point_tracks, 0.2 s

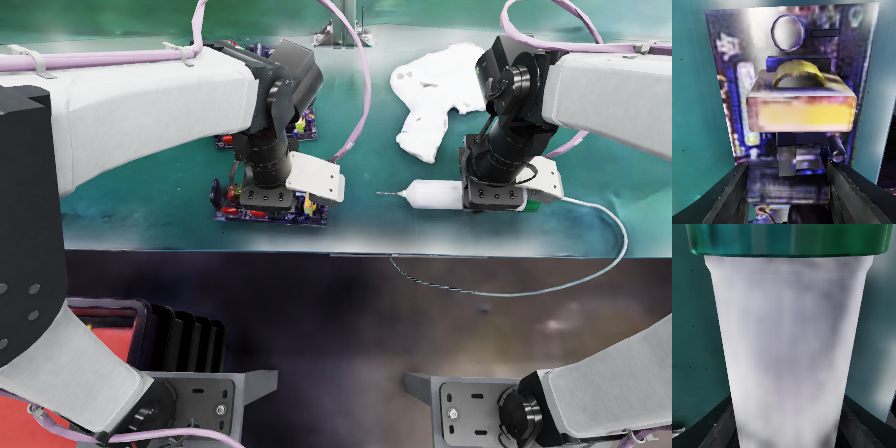R 203 -41 571, 1 36 93, -5 93 -36, 41. L -87 -38 574, -1 37 93, -6 93 -37, 40. Camera 567, -2 -33 -95
0: (503.6, 154.2, 0.459)
1: (469.8, 178.8, 0.582)
2: (473.2, 215.8, 0.560)
10: (266.1, 156.3, 0.462)
11: (276.1, 217.3, 0.563)
12: (280.8, 181.5, 0.585)

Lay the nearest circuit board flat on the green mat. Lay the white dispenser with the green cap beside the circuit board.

0: (498.6, 149.7, 0.450)
1: (465.2, 174.5, 0.573)
2: (468.3, 210.4, 0.553)
10: (283.9, 147.5, 0.459)
11: (295.0, 206.4, 0.563)
12: (297.0, 172.2, 0.581)
